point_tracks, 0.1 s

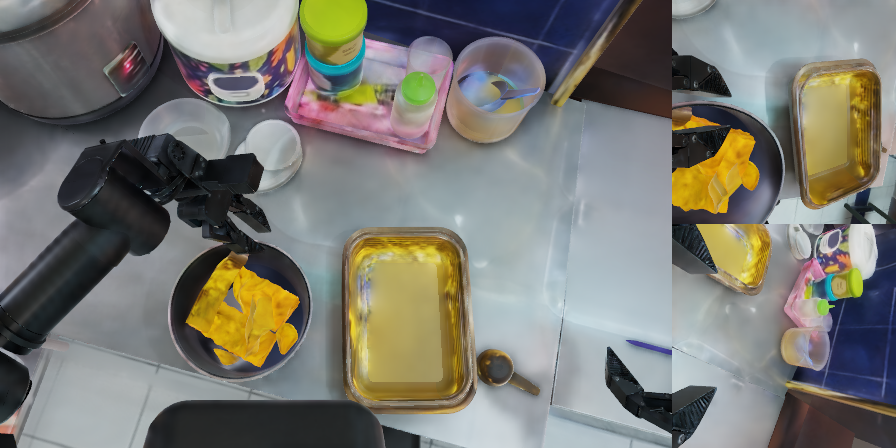R 408 148 803, -23 -56 79, 96 -28 8, 103. L -128 24 983, 47 46 76, -19 89 -42, 31. Camera 1115, 0 -29 -96
0: (701.0, 404.1, 0.708)
1: (595.2, 346.6, 0.798)
2: (678.2, 319.5, 0.809)
10: (213.1, 203.2, 0.893)
11: (254.8, 252.1, 0.972)
12: (262.2, 224.6, 0.994)

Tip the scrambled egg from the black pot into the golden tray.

10: (225.9, 203.9, 0.909)
11: (262.4, 254.8, 0.987)
12: (272.4, 228.7, 1.008)
